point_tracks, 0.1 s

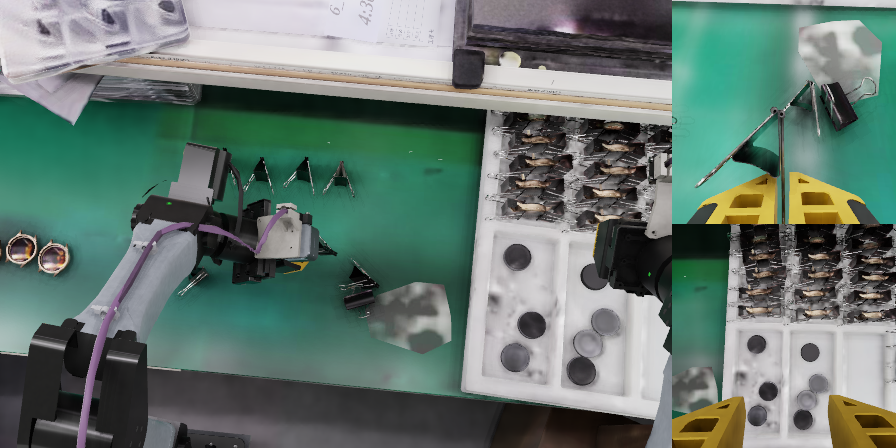R 307 15 756, 6 -25 97, 100 9 -4, 38. L -44 39 988, 77 19 60, -4 97 -25, 2. Camera 1046, 0 -27 -96
0: (683.4, 276.9, 0.640)
1: (608.2, 236.4, 0.757)
2: (666.0, 241.6, 0.754)
10: (225.2, 236.8, 0.916)
11: (302.5, 261.0, 0.985)
12: (303.4, 244.9, 0.991)

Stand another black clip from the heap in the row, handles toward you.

0: (683.4, 276.8, 0.640)
1: (608.2, 236.4, 0.757)
2: (666.1, 241.6, 0.754)
10: (240.3, 238.0, 0.907)
11: (315.4, 238.1, 0.987)
12: (310.3, 224.7, 0.993)
